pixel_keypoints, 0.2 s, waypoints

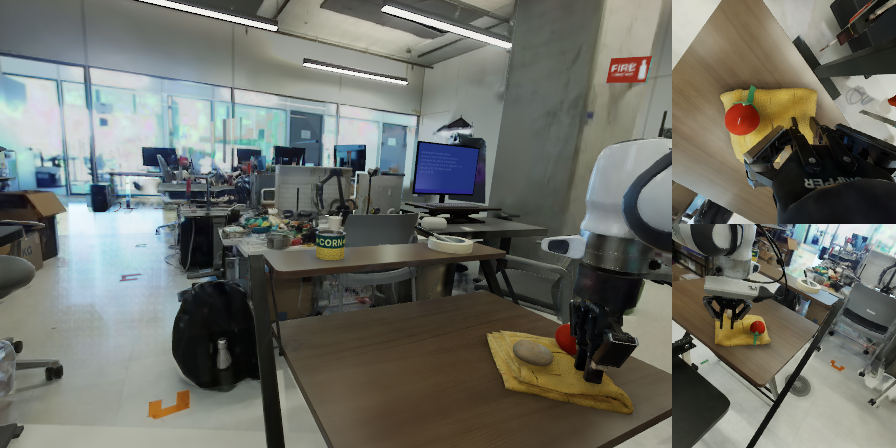R 394 226 511, -6 98 17, -26 15 -95, 28. Camera 335, 6 -98 -18

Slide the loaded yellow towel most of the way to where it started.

R766602498748706474754717524
